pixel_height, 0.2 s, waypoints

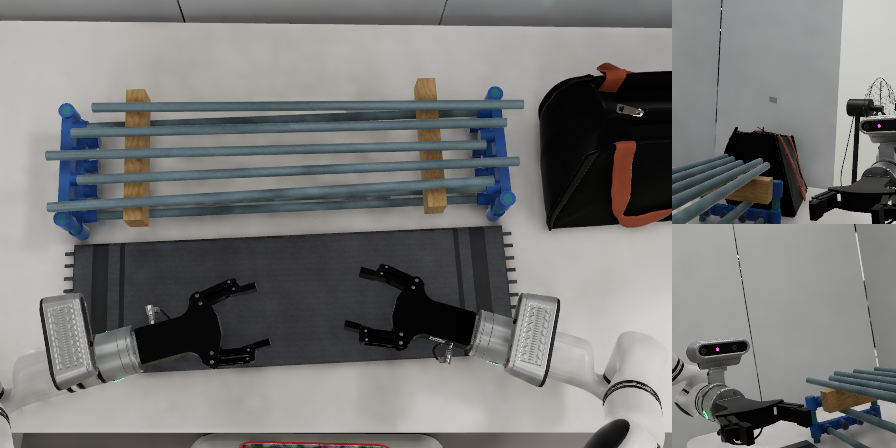R 51 862 126, -96 3 28, 28 13 95, 62. L -81 848 104, 96 0 27, 27 -6 -96, 62. Camera 981, 2 97 25, 100 -2 0

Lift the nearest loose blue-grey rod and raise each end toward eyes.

R363298123501499497460 L251314136500500503460
